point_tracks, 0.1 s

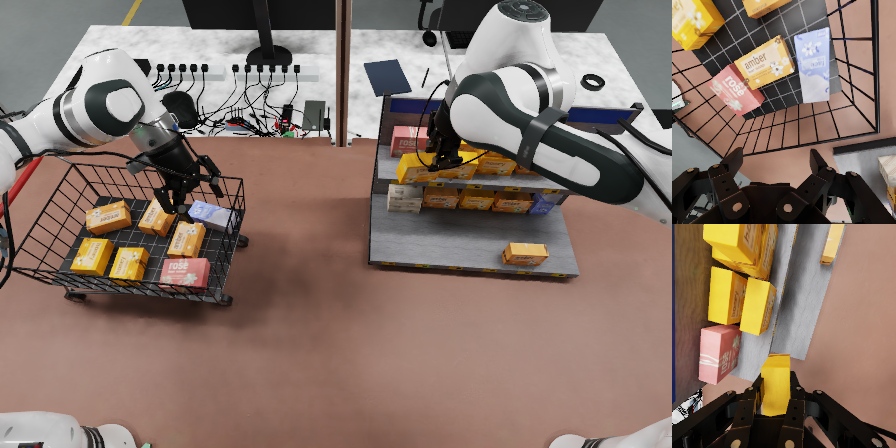R 210 -139 835, -12 45 88, 18 89 -43, 34. L -294 -31 871, 34 75 56, 52 -65 56, 89. Camera 1011, 0 -54 -84
0: (453.5, 122.7, 0.729)
1: (428.7, 150.5, 0.847)
2: (435.9, 170.6, 0.824)
10: (176.6, 166.1, 0.803)
11: (223.1, 195.7, 0.901)
12: (189.2, 226.0, 0.841)

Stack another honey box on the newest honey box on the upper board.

0: (467.4, 107.2, 0.727)
1: (444.8, 144.9, 0.836)
2: (447.1, 152.1, 0.827)
10: (177.1, 168.9, 0.824)
11: (222.5, 200.1, 0.917)
12: (182.3, 225.7, 0.872)
